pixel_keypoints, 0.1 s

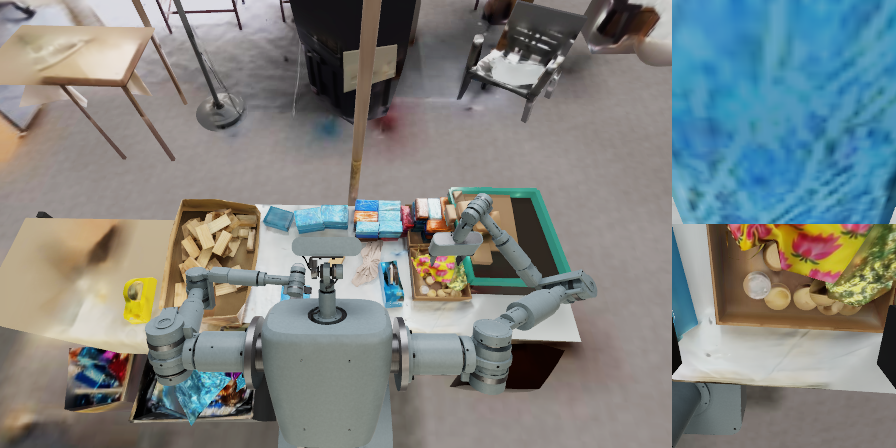R 398 136 1327, 2 51 86, 100 -3 0, 88. L -161 297 1486, -11 46 88, -1 89 -46, 78. Camera 1474, -2 -49 -87

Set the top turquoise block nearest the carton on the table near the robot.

R618534500596557500622556500 L461596502460629501462589504
